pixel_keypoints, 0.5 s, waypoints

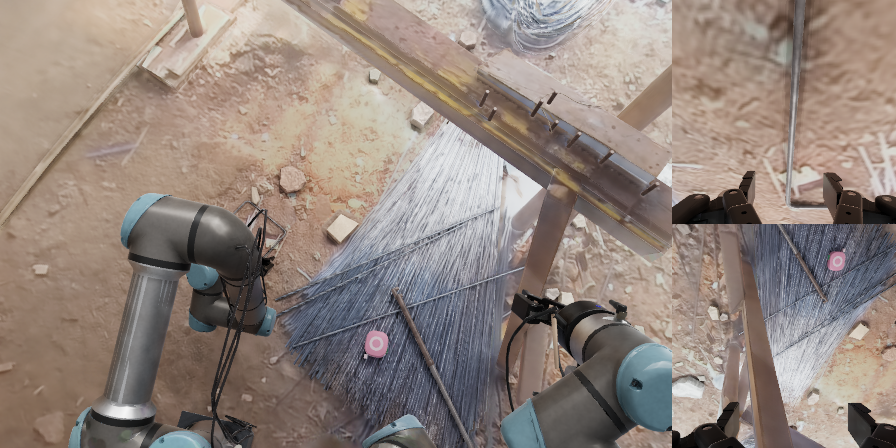R 339 122 798, 7 -14 99, -98 -19 5, 87. L -218 87 1534, 37 -12 92, -76 -61 23, 60. Camera 1506, 0 -35 -94

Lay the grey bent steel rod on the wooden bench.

R745654500 L408554506421533505437553507
